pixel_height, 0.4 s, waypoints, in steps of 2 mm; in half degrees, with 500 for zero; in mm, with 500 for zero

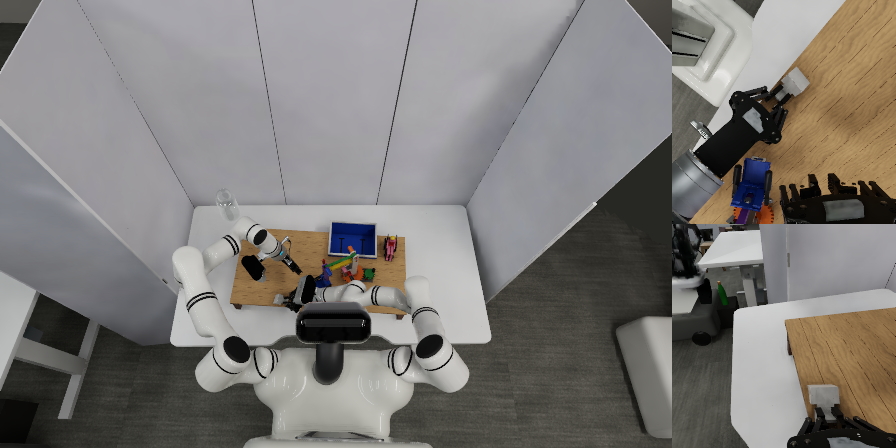R -150 1405 457, -71 69 14, 20 0 98, 13. L -124 1306 555, 28 96 9, -63 12 77, 18. Camera 1510, 2 87 48, 100 -2 0

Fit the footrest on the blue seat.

R292304071499501501487
